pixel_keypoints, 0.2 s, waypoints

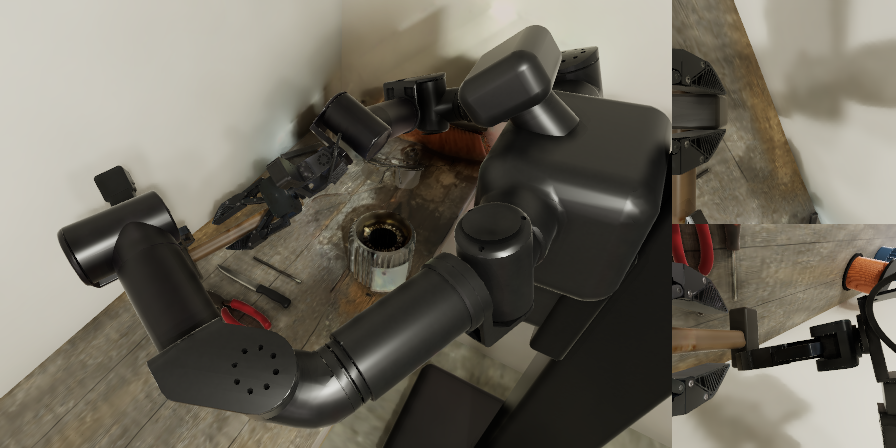R -219 21 864, -84 53 14, -50 -84 19, 53. L -324 44 877, -13 9 99, 87 -48 16, 36. Camera 816, -1 -69 -72

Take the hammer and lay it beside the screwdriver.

R440461484399536482381484484 L324529500345529497335536503
